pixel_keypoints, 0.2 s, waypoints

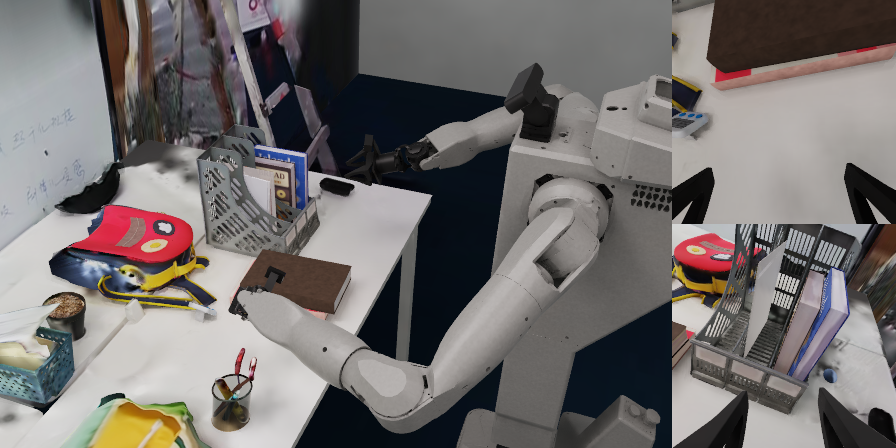R 39 -156 2185, -93 15 33, 10 -77 64, 47. L -184 218 1862, -2 21 98, 91 41 -6, 89. Base. Camera 1360, 0 -83 -56

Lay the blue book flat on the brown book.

R549390496508411500512392499 L409620498439643495395619500 B500500500
